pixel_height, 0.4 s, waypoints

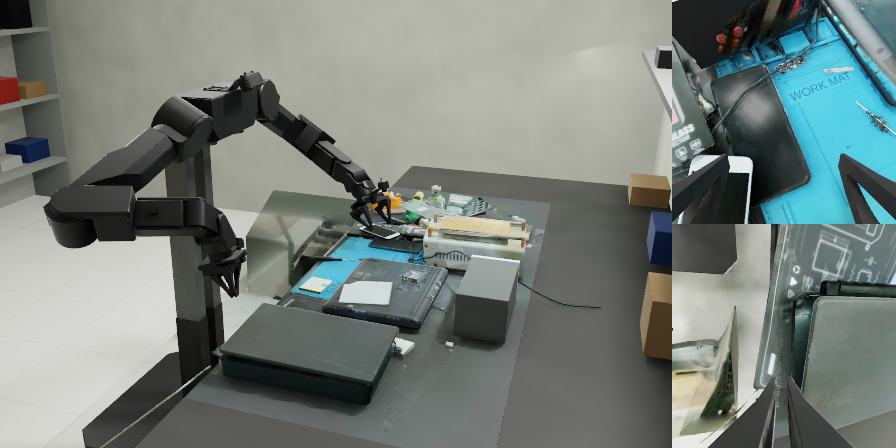R -241 709 1476, 27 96 -8, 92 -29 -26, 8. L 138 748 2054, 46 75 -48, -70 -3 -71, 85. Camera 826, 0 34 94, 100 0 0

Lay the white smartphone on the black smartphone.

R233292117500500500501 L377218074502502498501
